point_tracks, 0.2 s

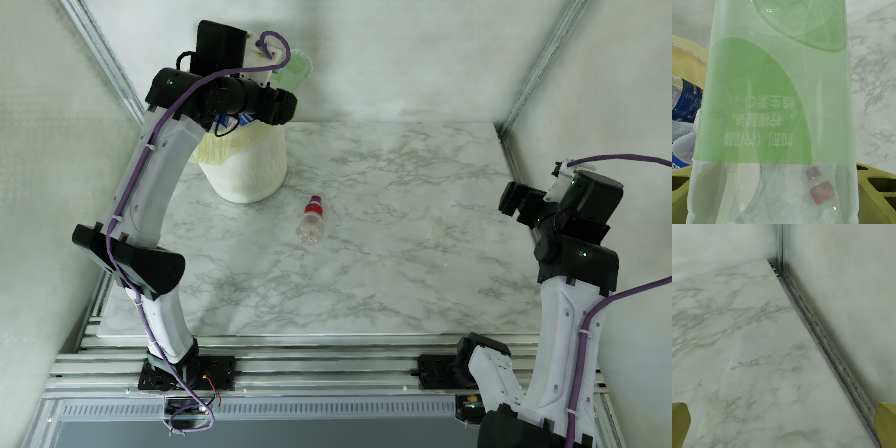R 393 -46 676, 30 -40 87, 93 32 -18, 93. L -120 -249 700, 38 -28 88, 87 44 -23, 56. Camera 851, 1 -51 -86
0: (555.6, 225.0, 0.572)
1: (510.8, 191.1, 0.686)
2: (571.6, 209.2, 0.665)
10: (238.0, 96.6, 0.594)
11: (291.5, 105.8, 0.691)
12: (259.9, 92.4, 0.709)

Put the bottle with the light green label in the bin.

0: (555.6, 225.0, 0.572)
1: (510.8, 191.1, 0.686)
2: (571.6, 209.3, 0.666)
10: (211.3, 80.4, 0.616)
11: (250.5, 83.0, 0.723)
12: (234.4, 80.0, 0.727)
